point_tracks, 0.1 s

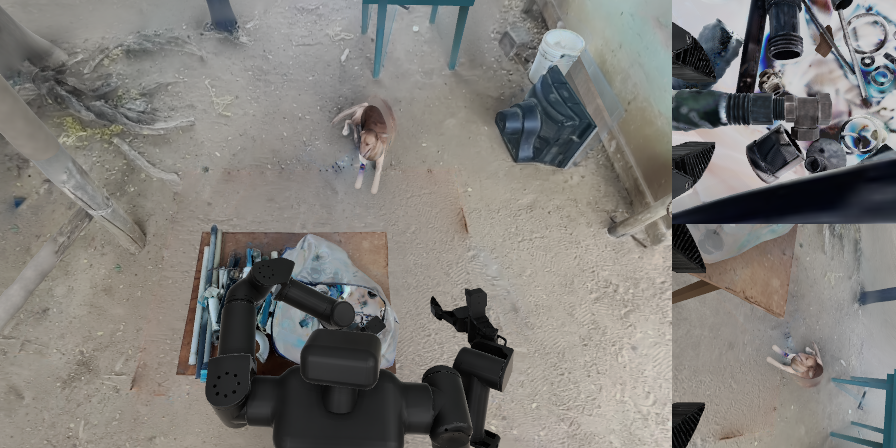R 362 226 1287, -19 -39 90, 97 -20 12, 105. L 17 461 1355, -16 51 84, 63 71 -31, 53. Camera 1465, -1 -50 -87
0: (465.5, 315.8, 1.179)
1: (429.4, 297.8, 1.280)
2: (465.6, 289.4, 1.295)
10: (347.6, 350.4, 1.254)
11: (347.8, 367.8, 1.344)
12: (334.3, 350.1, 1.367)

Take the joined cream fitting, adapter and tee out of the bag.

10: (347.2, 350.5, 1.260)
11: (347.7, 367.9, 1.349)
12: (334.0, 350.3, 1.372)
